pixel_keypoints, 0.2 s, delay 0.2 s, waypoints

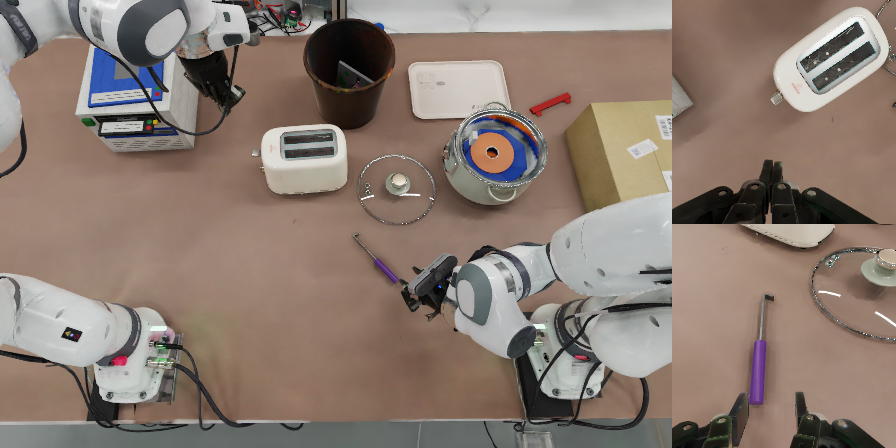R 189 135 1011, -39 -20 90, 75 -64 18, 40. L -228 -236 820, 1 36 93, 88 45 -18, 0. Camera 1061, -1 -35 -94

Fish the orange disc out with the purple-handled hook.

R594604508557590504572569505 L372266499393331501387326499
